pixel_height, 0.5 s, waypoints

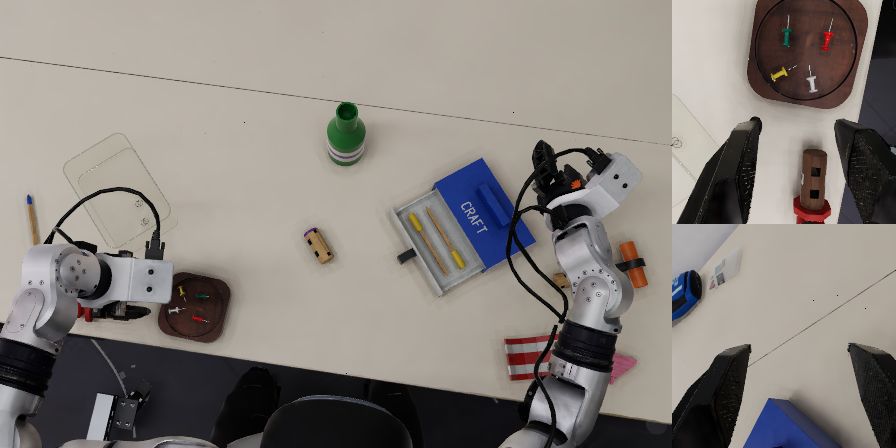R 291 866 316, 4 48 87, 73 58 -36, 57. L -247 893 143, 32 95 1, -4 3 -100, 42. Camera 970, 0 97 25, 100 0 0

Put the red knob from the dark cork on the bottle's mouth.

R546170122520473491493 L068298077498504513501
